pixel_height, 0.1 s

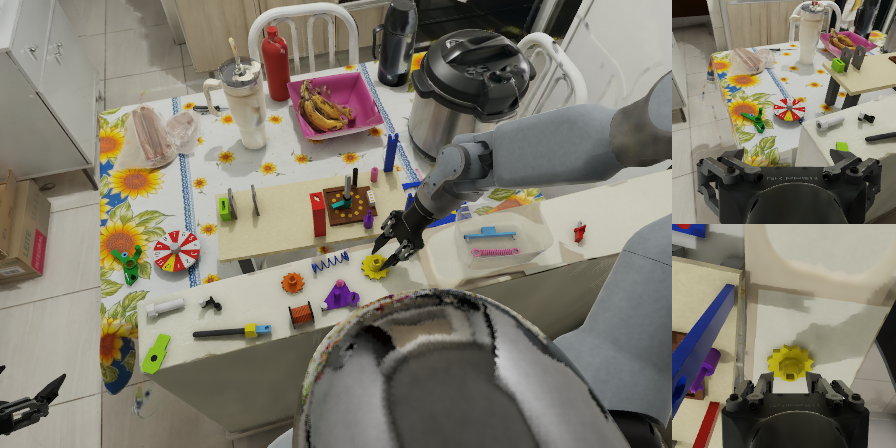R 91 831 430, -46 87 -18, 38 1 -93, 39. L -478 724 177, 11 61 79, 99 -2 -13, 102. Camera 1019, 0 85 53, 100 0 0

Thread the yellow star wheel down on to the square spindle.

R379261182499500500484
